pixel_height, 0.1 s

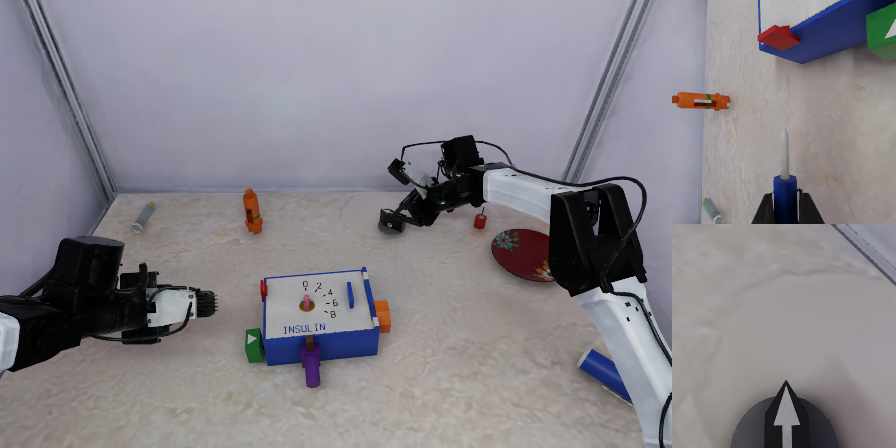R 142 606 769, -65 64 42, 52 -2 85, 38. L -250 548 463, 41 63 67, 7 70 -71, 12. Camera 665, 0 64 77, 100 0 0

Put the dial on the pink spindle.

R396216042498501500501 L182301117500500500494
